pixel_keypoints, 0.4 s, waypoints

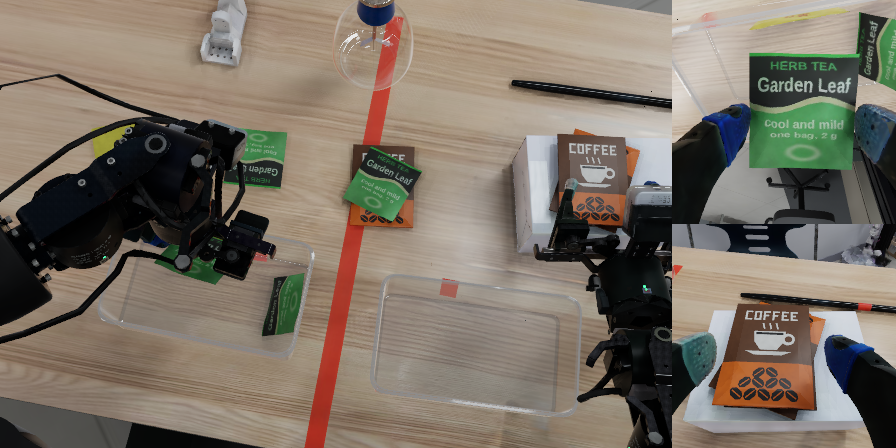R 273 -37 832, 2 -79 61, 100 2 0, 69. L -133 27 818, -2 36 93, 94 33 -11, 64. Camera 911, 0 -31 -95

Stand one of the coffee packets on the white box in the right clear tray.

R793592510729442509812446509 L348469499402560499329520498
